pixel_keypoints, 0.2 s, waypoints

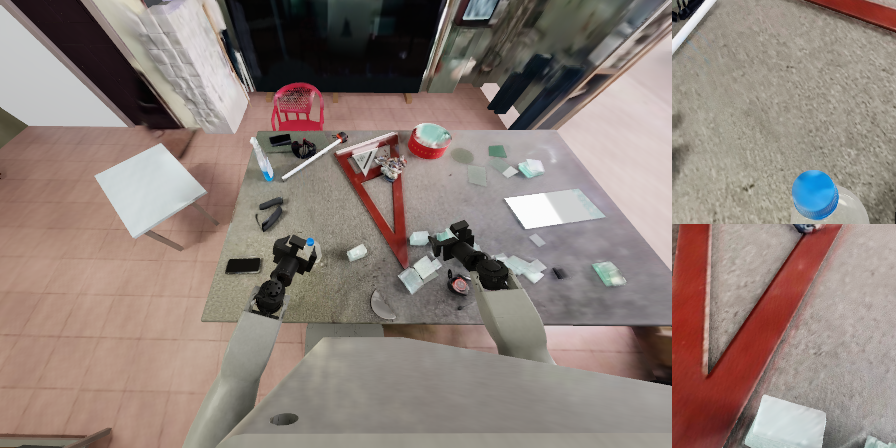R 388 39 692, -16 -48 86, 94 -35 -1, 85. L -119 67 641, 21 -55 81, 91 42 4, 89. Base. Camera 884, 0 -47 -88

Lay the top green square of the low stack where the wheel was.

R636543512598525514620508516 L455574488485550494460526497
